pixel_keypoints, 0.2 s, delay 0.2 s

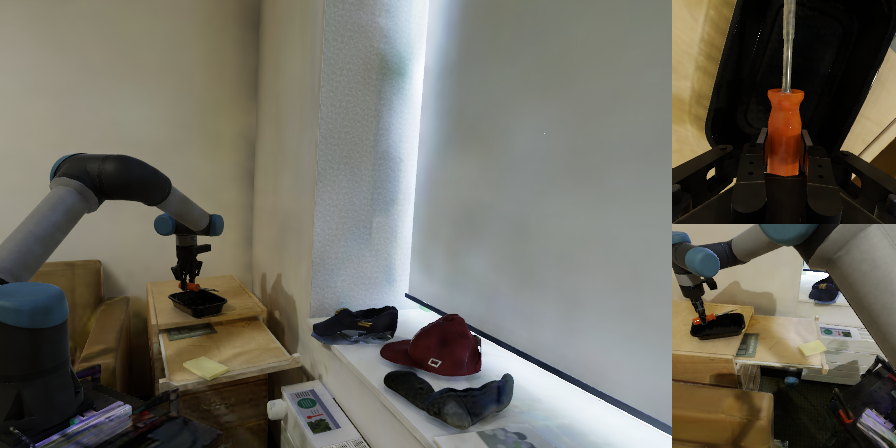R -560 230 1555, -2 99 13, -46 11 -88, 27. Camera 521, 2 -99 -13

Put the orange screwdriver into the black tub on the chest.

R352550500355595493350598508
